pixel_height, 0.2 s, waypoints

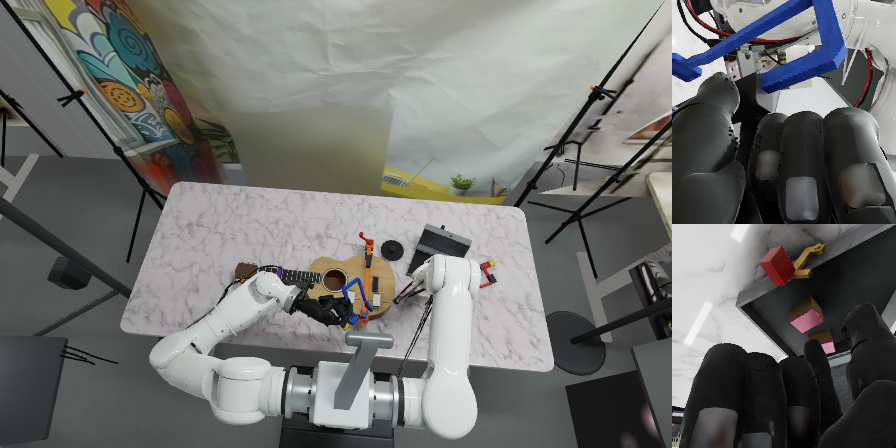R 408 1348 554, -23 80 55, -97 -21 -10, 29, tips 17 -136 208, 30 -158 195, 12 -122 113, 25 -126 115, 25 -115 98. L 36 1112 353, 78 47 42, 61 -39 -70, 16, tips -9 154 187, 1 166 191, -9 130 109, -4 126 98, 9 126 85. Camera 1416, 0 87 50, 100 0 0

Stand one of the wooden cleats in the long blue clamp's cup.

R439274061500500500504t500500500i500500500 L346305304500500500484t500500500i500500500r500500500
